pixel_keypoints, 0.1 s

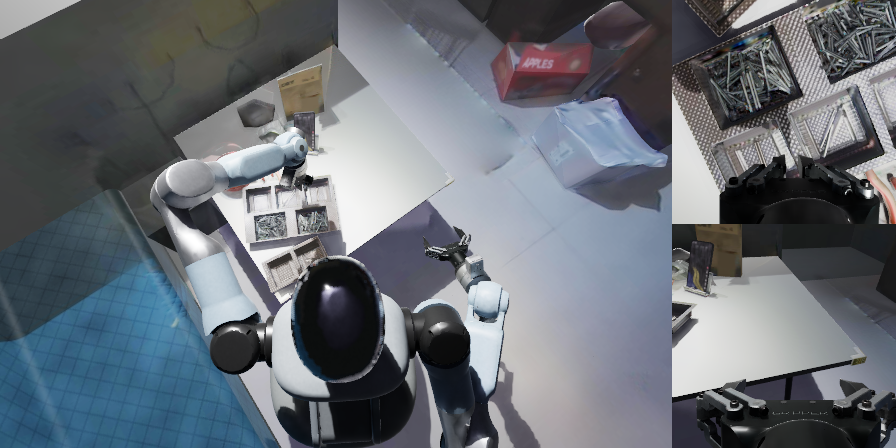R 330 23 1173, -23 -59 77, 95 -32 4, 104. L -117 -123 1311, 5 30 95, -96 -26 13, 16. Camera 1281, -1 -30 -95

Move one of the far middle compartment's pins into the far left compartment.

L452433498453453498460456499
